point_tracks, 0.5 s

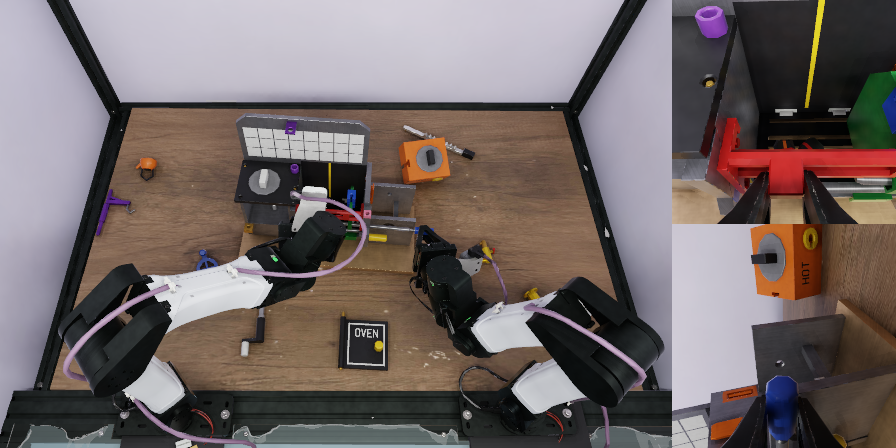R 172 20 1002, -12 -68 72, -1 73 68, 14. L -45 -9 980, 8 -47 88, 100 8 -5, 16. Camera 979, 1 -51 -86
0: (440.3, 281.1, 0.916)
1: (425.0, 228.1, 0.991)
2: (422.9, 240.4, 1.014)
10: (303.6, 252.1, 0.875)
11: (321.5, 220.2, 0.979)
12: (302.9, 218.7, 0.981)

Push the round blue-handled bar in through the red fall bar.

0: (429.9, 279.6, 0.917)
1: (416.7, 227.3, 0.994)
2: (414.9, 238.0, 1.014)
10: (303.7, 252.9, 0.873)
11: (318.5, 220.9, 0.978)
12: (308.1, 220.0, 0.980)
